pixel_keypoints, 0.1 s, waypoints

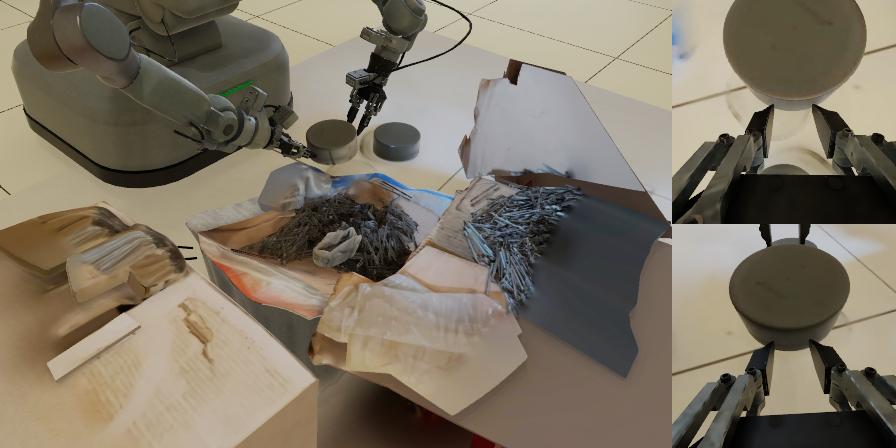R -66 -174 1475, 63 15 76, 61 51 -60, 36. L 44 -238 1532, -39 86 32, -61 -50 61, 37. Camera 906, 1 -77 -64

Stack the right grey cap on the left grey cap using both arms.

R484345535508355534524370532 L571275532545335529558346532
